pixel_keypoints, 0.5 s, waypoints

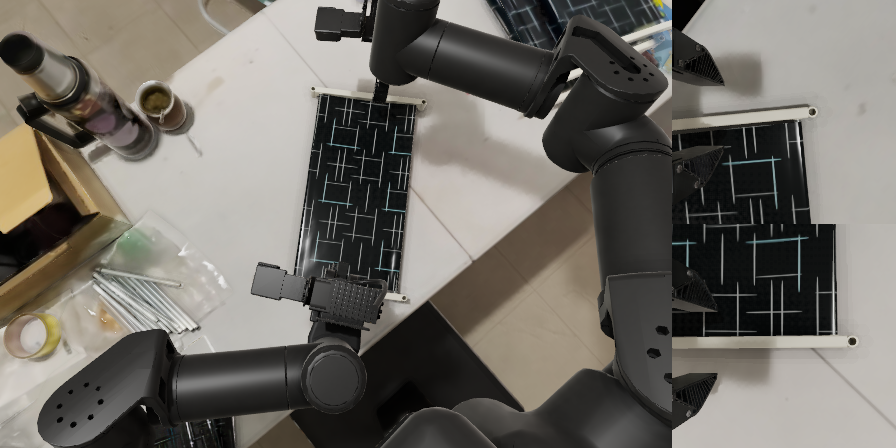R 91 -288 847, -1 17 99, 13 -98 17, 57. L -6 126 768, -6 12 99, 22 -97 13, 57. Camera 872, 0 -17 -99

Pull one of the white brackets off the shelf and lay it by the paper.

R552238500542313500546266499 L524592518522567516518623513
